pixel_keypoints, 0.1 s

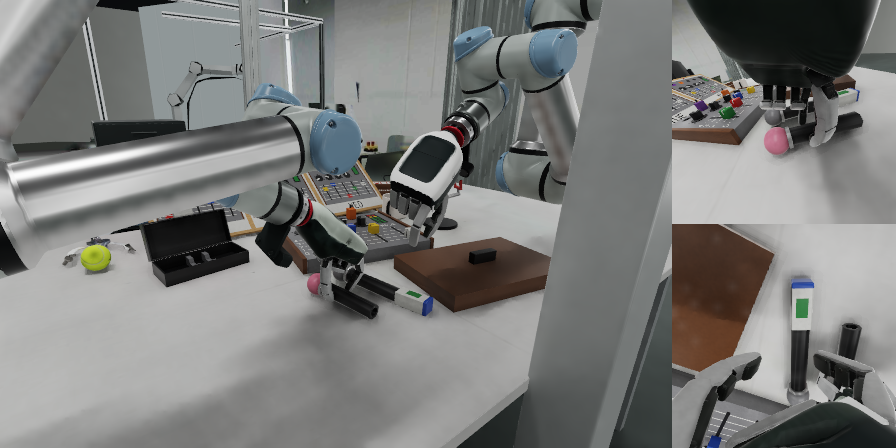R 172 26 732, -13 90 41, -66 23 -72, 46, tips 29 101 208, 30 160 208, 11 102 144, -14 105 142, -31 108 141. L 5 147 768, -4 94 35, 65 -24 72, 46, tips -31 93 214, -34 151 214, -14 98 148, 10 103 143, 26 109 141. Camera 398, 0 -95 -31

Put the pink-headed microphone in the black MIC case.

R598435500593512503575527496t500501500i500500500m500500500r500500500 L505526500507600481498607517t501504498i502489497l500500500
